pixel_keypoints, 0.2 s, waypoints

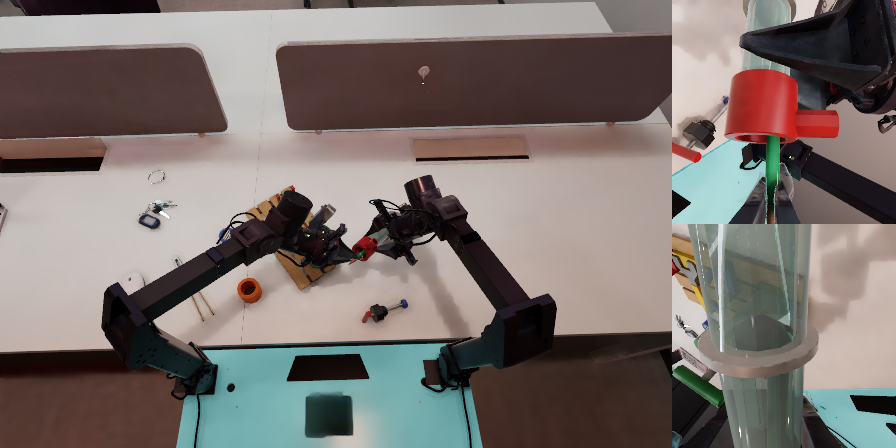R 85 43 894, -64 30 70, 52 85 11, 35. L 35 73 822, 85 29 45, 53 -47 -71, 6. Camera 968, -1 -48 -88

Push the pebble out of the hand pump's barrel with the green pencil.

R573505499531522499536533495 L471525512519543518514548512
